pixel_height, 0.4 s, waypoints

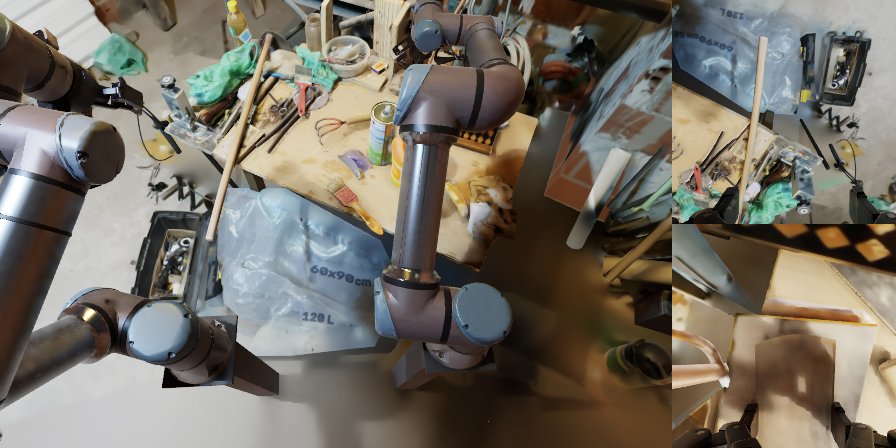R 243 930 1026, -1 100 -1, -20 -1 -98, 60. L -429 536 528, -3 88 47, -100 -1 -6, 87. Camera 962, -2 89 46, 100 2 0

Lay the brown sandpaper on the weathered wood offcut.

R414082031500500500514 L115111426500500500501
